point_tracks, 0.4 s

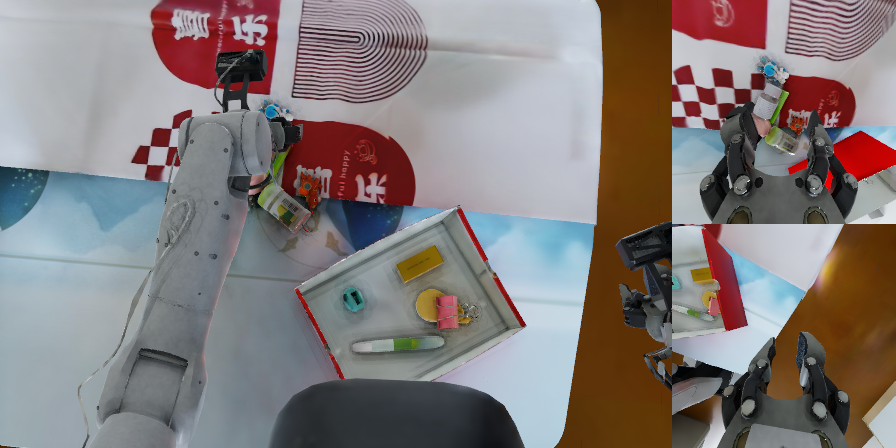R 398 83 1099, -18 -30 94, 93 -35 7, 30. L -92 -136 1241, 16 -17 97, 98 -6 -17, 67. Camera 1287, 0 -19 -98
0: (688.3, 323.7, 0.987)
1: (618.9, 293.4, 1.098)
2: (653.1, 280.0, 1.101)
10: (253.7, 138.5, 1.124)
11: (302.8, 130.6, 1.233)
12: (246.4, 135.1, 1.248)

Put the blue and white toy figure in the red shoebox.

10: (247.4, 116.5, 1.141)
11: (298.6, 117.2, 1.249)
12: (245.7, 95.7, 1.258)
